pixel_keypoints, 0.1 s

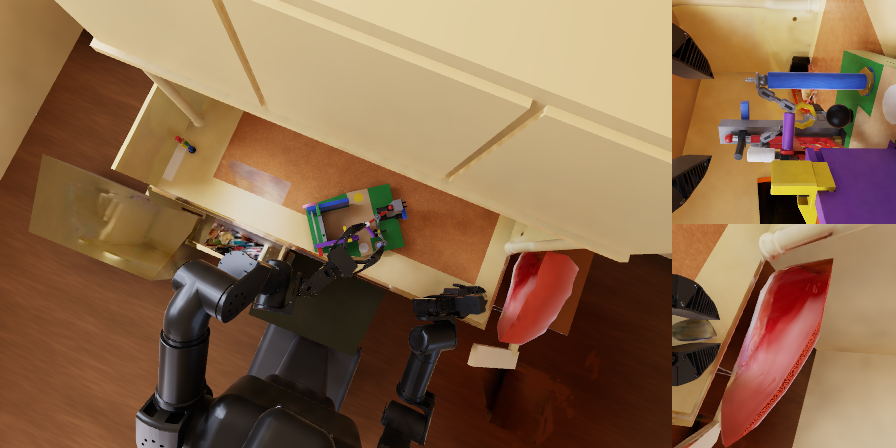R 464 232 1058, 85 -2 52, 9 99 -12, 22. L 107 32 930, 77 -59 25, -63 -78 7, 70. Camera 1126, 0 -12 -99

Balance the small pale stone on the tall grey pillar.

R621615488646603487647613490 L506557500527497500549538500
